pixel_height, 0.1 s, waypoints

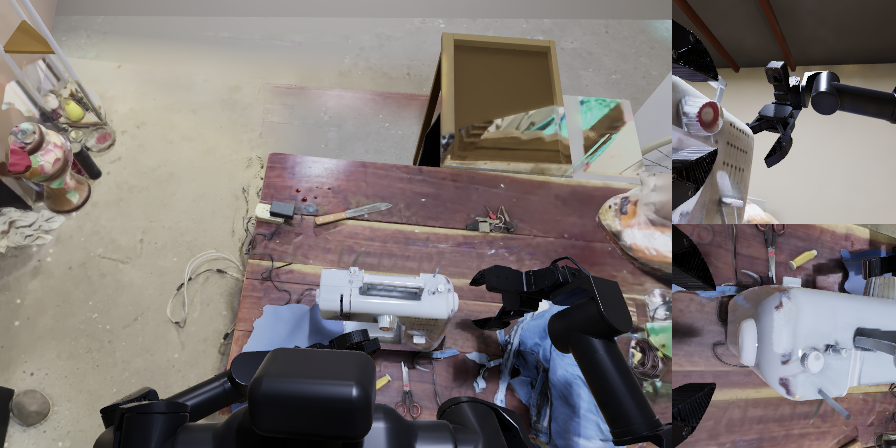R 326 1089 350, -46 88 10, 4 -9 100, 80. L 83 1098 268, 88 -39 28, 42 90 -5, 60. Camera 1315, 0 89 45, 100 0 0

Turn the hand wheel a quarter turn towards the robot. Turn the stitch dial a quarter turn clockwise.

R475302227500502501501 L372341215501500500499
